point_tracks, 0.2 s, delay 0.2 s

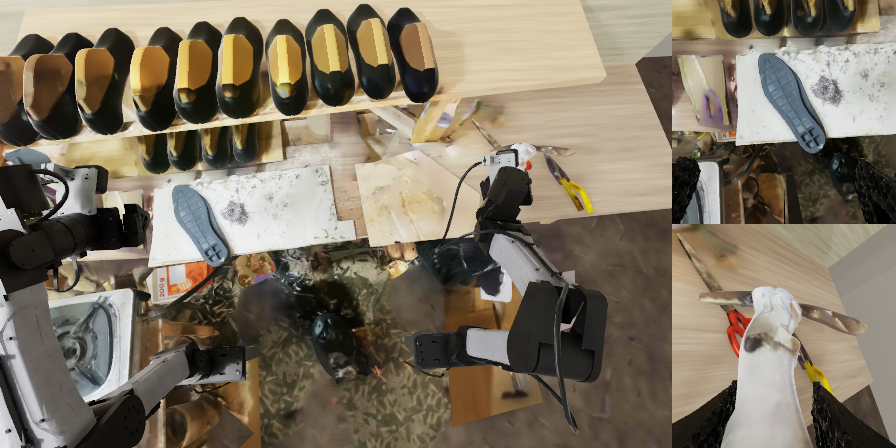R 436 -115 815, 60 -53 60, 72 1 -70, 42. L -384 -8 592, -3 -21 98, 100 -5 2, 94. Camera 878, 0 -30 -96
0: (500.8, 200.8, 0.742)
1: (502.0, 177.8, 0.837)
2: (529.9, 175.5, 0.793)
10: (67.1, 236.0, 0.475)
11: (151.1, 217.9, 0.593)
12: (85.8, 220.8, 0.591)

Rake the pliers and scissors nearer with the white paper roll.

0: (501.7, 206.0, 0.738)
1: (512.3, 181.5, 0.818)
2: (523.5, 180.7, 0.800)
10: (67.0, 236.1, 0.475)
11: (151.0, 217.9, 0.593)
12: (85.7, 220.8, 0.591)
